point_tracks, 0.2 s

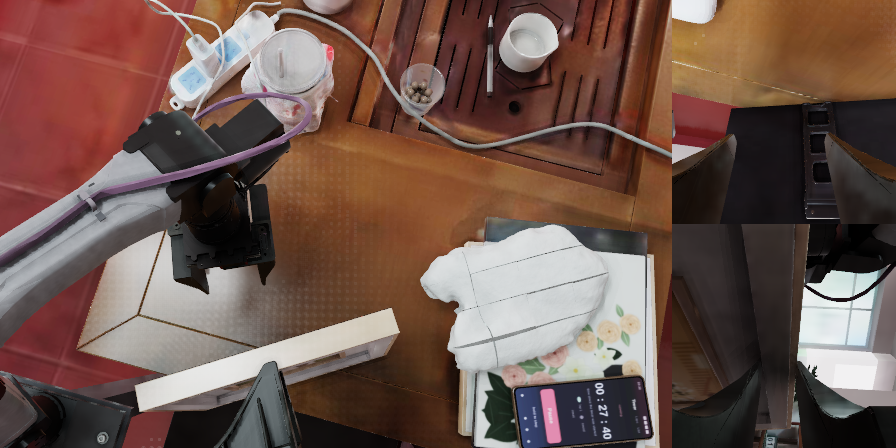R -67 148 571, -27 -93 25, -2 -25 -97, 25. L -126 64 727, 2 39 92, 99 -16 4, 66. Camera 833, 0 -19 -98
0: (298.6, 508.7, 0.541)
1: (269.6, 377.9, 0.592)
2: (263.5, 377.7, 0.549)
10: (212.2, 241.0, 0.616)
11: (268.0, 270.9, 0.729)
12: (198.3, 282.4, 0.725)

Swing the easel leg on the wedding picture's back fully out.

0: (305.6, 519.9, 0.547)
1: (277.5, 388.5, 0.580)
2: (274.9, 390.2, 0.561)
10: (241.0, 253.4, 0.632)
11: (293.1, 287.9, 0.740)
12: (224.8, 301.6, 0.735)
